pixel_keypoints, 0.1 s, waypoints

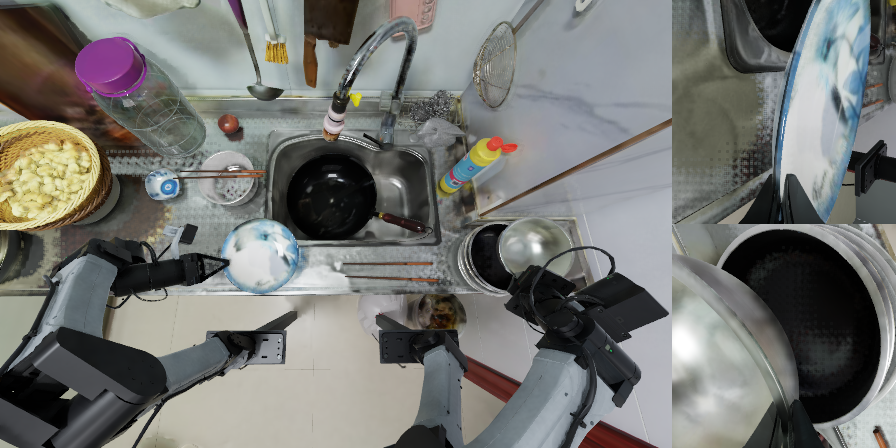R 402 117 530, 31 -22 93, -40 85 33, 5. L -273 94 586, 73 -8 68, 66 -15 -74, 5. Camera 704, 1 -25 -97

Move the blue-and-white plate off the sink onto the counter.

R711624499686575502680585498 L289601514347558537346562524
